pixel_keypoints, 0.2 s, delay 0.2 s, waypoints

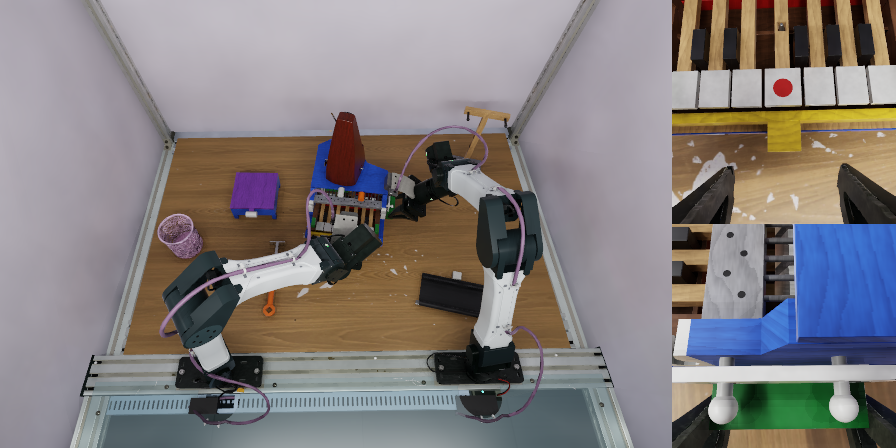R 159 -50 1059, -66 29 69, 12 -87 48, 58. L 16 55 965, 7 -17 98, 99 12 -5, 54. Camera 968, -1 -50 -87

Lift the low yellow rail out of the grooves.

R591453505555499498557454510 L504550499519535500493531500
